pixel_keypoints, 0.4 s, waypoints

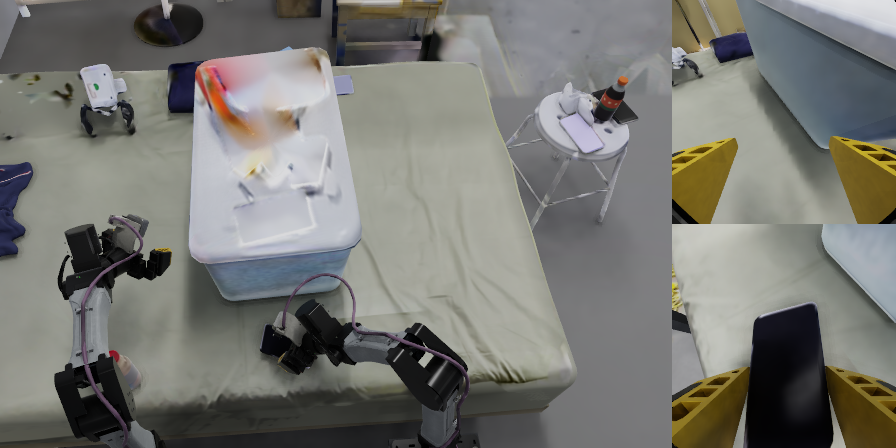R -112 301 1373, -62 24 75, 38 -74 55, 73. L -432 47 1281, 36 -33 87, 90 35 -24, 94. Camera 1354, 4 -55 -83

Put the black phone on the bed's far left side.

R448671481413681491425653473 L282547552341531529308493535
